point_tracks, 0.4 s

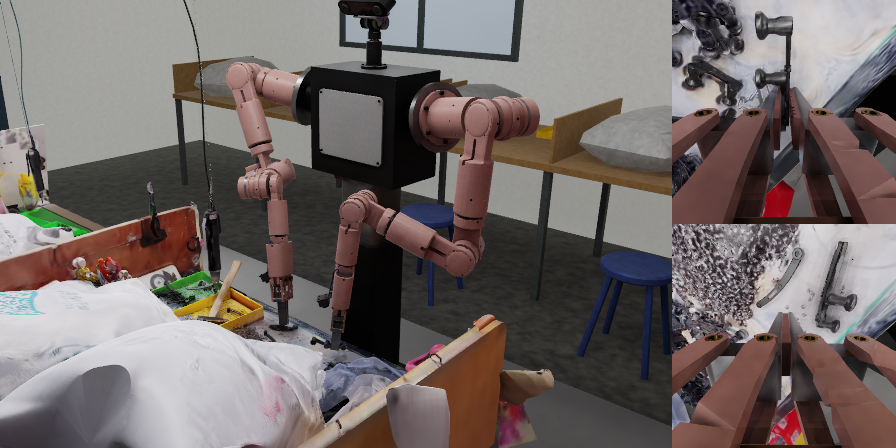R -130 234 1678, 5 100 4, 32 -6 95, 0. L -1 279 1598, -11 93 35, 6 -34 94, 7. Base. Camera 852, 0 -94 -34
0: (281.0, 270.3, 1.673)
1: (282.1, 319.3, 1.669)
2: (285.2, 317.8, 1.688)
10: (341.4, 296.9, 1.556)
11: (335.8, 339.6, 1.610)
12: (335.1, 345.3, 1.585)
base: (0.000, 0.000, 0.000)

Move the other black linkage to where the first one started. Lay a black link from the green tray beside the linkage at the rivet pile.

0: (280.9, 270.4, 1.673)
1: (282.0, 319.3, 1.669)
2: (285.2, 317.8, 1.688)
10: (341.5, 302.6, 1.562)
11: (335.8, 345.7, 1.613)
12: (335.3, 350.0, 1.594)
